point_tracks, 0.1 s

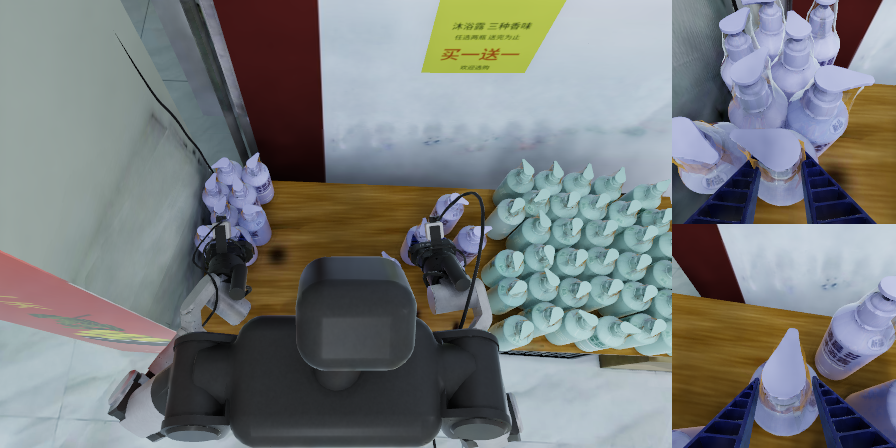R 242 31 1363, -14 -52 84, 98 -17 6, 51. L -282 32 1358, -8 -53 84, 100 -9 4, 35. Camera 1474, 0 -34 -94
0: (437.0, 260.5, 1.262)
1: (411.0, 237.3, 1.361)
2: (435.8, 233.0, 1.365)
10: (229.3, 261.5, 1.256)
11: (243.8, 234.7, 1.359)
12: (223.7, 236.5, 1.356)

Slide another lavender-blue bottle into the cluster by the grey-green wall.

0: (436.7, 260.4, 1.263)
1: (418.3, 235.8, 1.363)
2: (428.0, 234.1, 1.364)
10: (229.2, 261.6, 1.257)
11: (247.0, 234.6, 1.359)
12: (220.2, 237.0, 1.356)
